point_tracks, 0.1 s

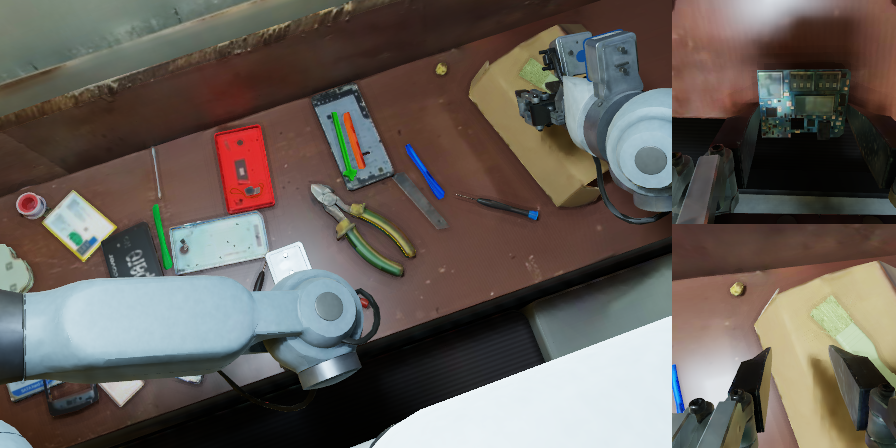R 249 -168 975, -15 -31 94, 96 -26 6, 39. L -23 161 1004, 0 25 97, 93 -35 9, 56. Camera 1029, 0 -24 -97
0: (576.1, 107.0, 0.862)
1: (511.9, 96.4, 0.973)
2: (556.3, 84.5, 0.977)
10: (316.0, 338.4, 0.888)
11: (345.2, 337.4, 1.008)
12: (290.7, 358.9, 1.001)

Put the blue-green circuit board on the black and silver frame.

0: (576.2, 107.2, 0.862)
1: (511.6, 96.7, 0.973)
2: (556.8, 84.6, 0.977)
10: (315.3, 335.0, 0.861)
11: (344.0, 334.5, 0.980)
12: (291.7, 355.1, 0.974)
